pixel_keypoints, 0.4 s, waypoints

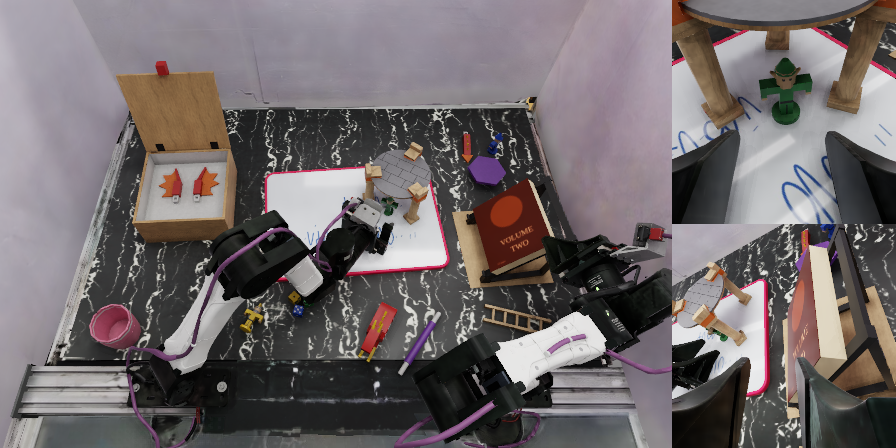R 406 34 820, -11 -77 63, 86 25 45, 35. L 98 -14 1042, 56 -67 48, 82 50 -27, 67. Camera 930, 1 -51 -86

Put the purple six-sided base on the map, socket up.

R768583435722488438743501445 L511551478558507472522477475
